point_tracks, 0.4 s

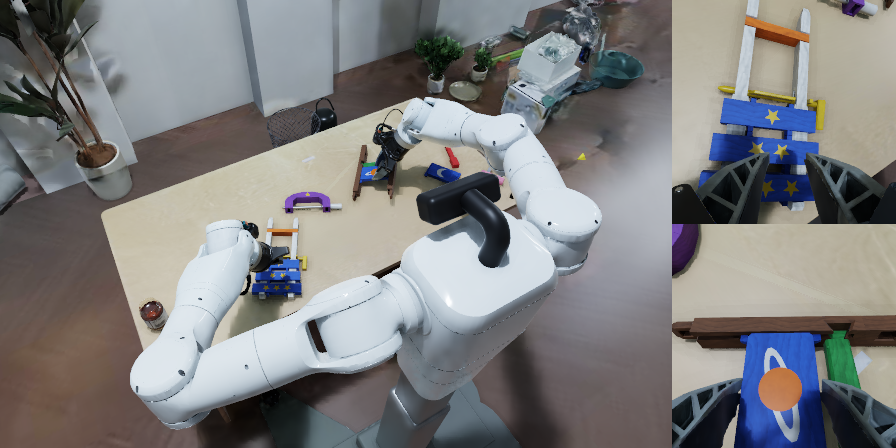R 131 -168 1471, -46 48 74, 19 -77 61, 53. L -160 100 1194, 25 20 95, 95 -26 -19, 24. Camera 1099, 0 -62 -78
0: (399.0, 147.6, 1.381)
1: (376.1, 178.9, 1.448)
2: (379.2, 162.7, 1.493)
10: (253.8, 256.8, 1.080)
11: (281.4, 260.9, 1.189)
12: (265.4, 265.1, 1.198)

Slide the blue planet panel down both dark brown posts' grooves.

0: (401.9, 152.1, 1.370)
1: (377.3, 179.4, 1.443)
2: (379.2, 168.9, 1.472)
10: (266.9, 251.3, 1.093)
11: (293.7, 255.9, 1.202)
12: (274.1, 260.2, 1.212)
